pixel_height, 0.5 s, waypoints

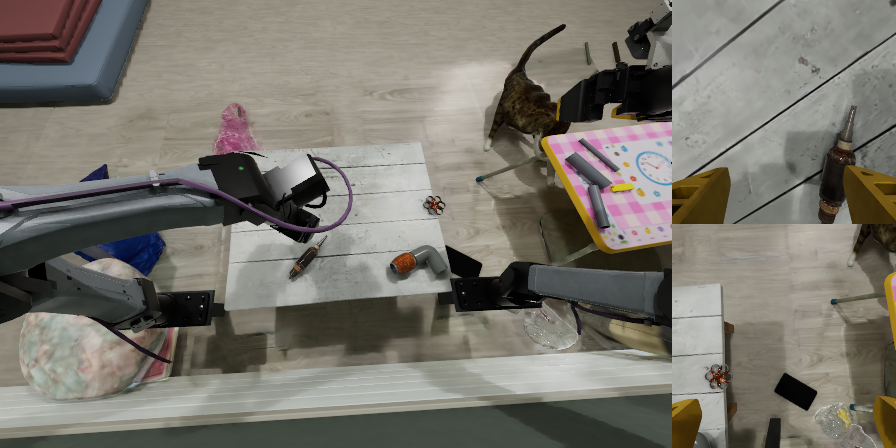R 444 306 321, -1 88 48, 100 -1 3, 93. L -81 512 196, 11 97 23, 87 1 -50, 61. Camera 615, 2 94 34, 100 -2 0

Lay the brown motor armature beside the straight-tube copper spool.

R592111309 L304246110481521512501
